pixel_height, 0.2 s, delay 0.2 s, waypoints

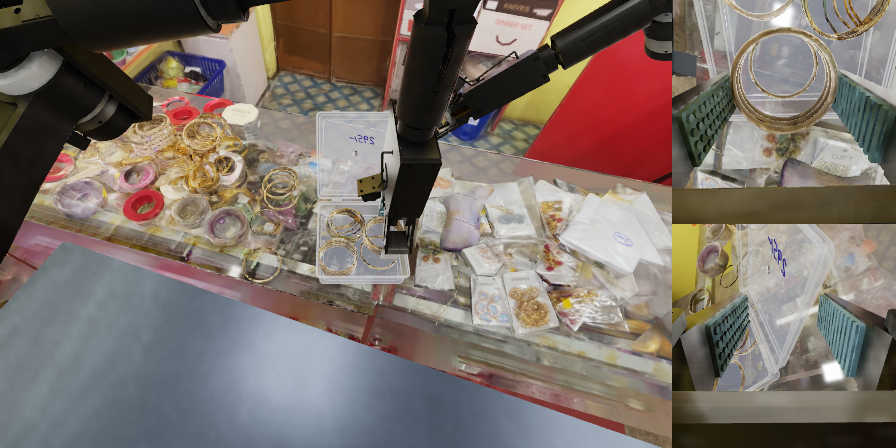R 115 372 407, -75 66 1, 39 43 82, 47. L 83 427 257, 0 100 0, 0 0 100, 62. Base. Head 19 57. Camera 497, 1 84 54, 100 -1 0

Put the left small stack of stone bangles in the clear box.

R403140125500500500502 L385237064501501500496 B500500500 E499499
